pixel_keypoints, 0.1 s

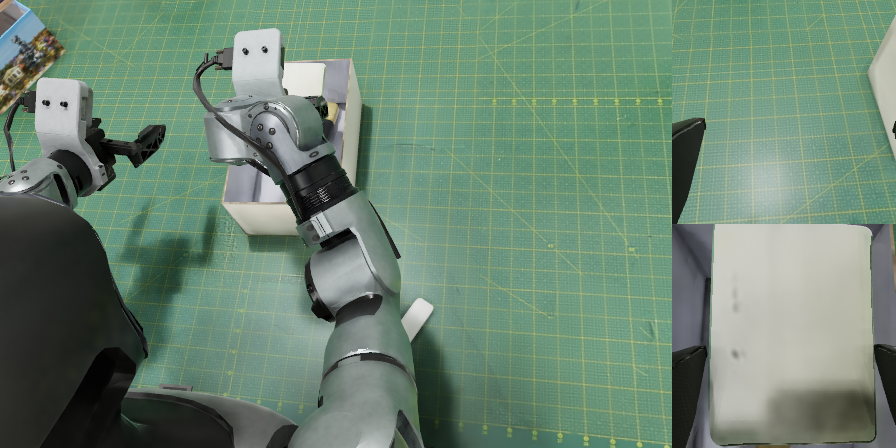R -55 -134 707, 19 -31 93, 98 0 -20, 72. L -243 -113 704, 28 -55 79, 96 13 -24, 81. Camera 694, -17 -41 -90

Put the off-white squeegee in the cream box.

R419358501420334499480331505 L227434501332365501254353503
